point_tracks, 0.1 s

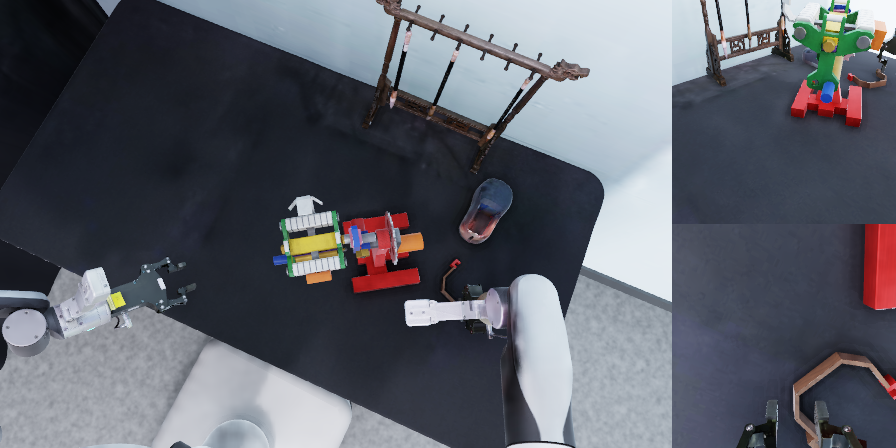R 252 166 964, -6 18 98, -6 -98 17, 29. L -283 100 918, 80 -28 54, 45 86 -22, 37. Camera 1029, 0 -24 -97
0: (488.5, 308.7, 0.846)
1: (467.4, 322.3, 0.960)
2: (464.8, 296.5, 0.969)
10: (115.5, 302.0, 0.854)
11: (188.6, 291.8, 0.912)
12: (176.7, 264.6, 0.924)

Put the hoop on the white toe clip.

0: (490.0, 301.1, 0.857)
1: (473.7, 318.8, 0.968)
2: (469.8, 293.7, 0.979)
10: (115.5, 302.0, 0.854)
11: (188.8, 292.3, 0.912)
12: (176.6, 264.3, 0.924)
